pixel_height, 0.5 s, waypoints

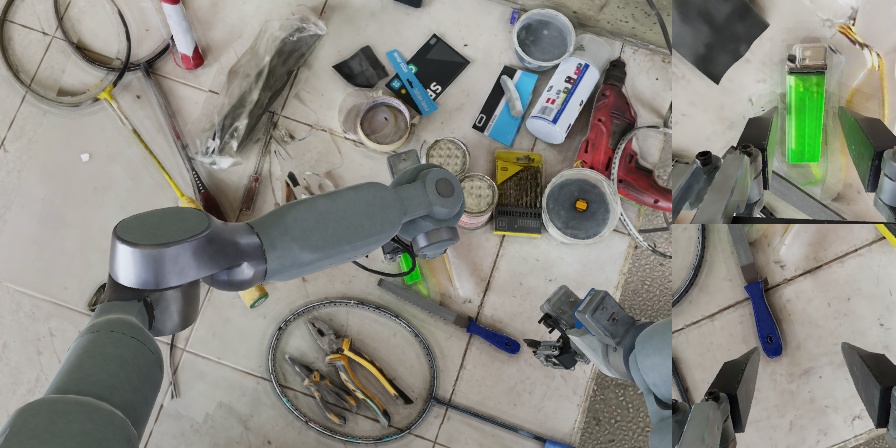R 287 1349 196, -32 91 26, 65 1 76, 55. L 110 1432 318, 0 100 0, 97 0 26, 39. Camera 1452, 0 97 25, 100 0 0

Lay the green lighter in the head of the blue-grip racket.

R552318122501514504502 L408255020500500500501
